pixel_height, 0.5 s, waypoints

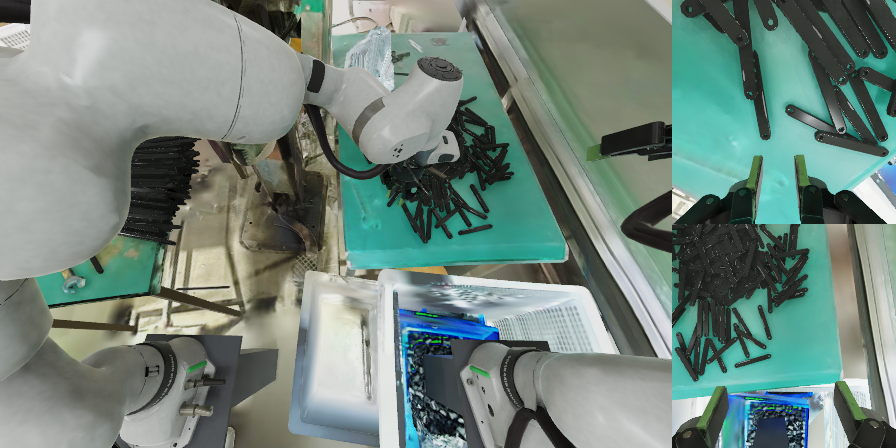R 457 315 273, 3 89 45, 100 -3 -1, 91. L 163 572 350, 3 100 -3, 74 -4 -67, 32. Camera 690, 0 90 43, 100 0 0

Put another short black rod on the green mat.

L394194104504497504501
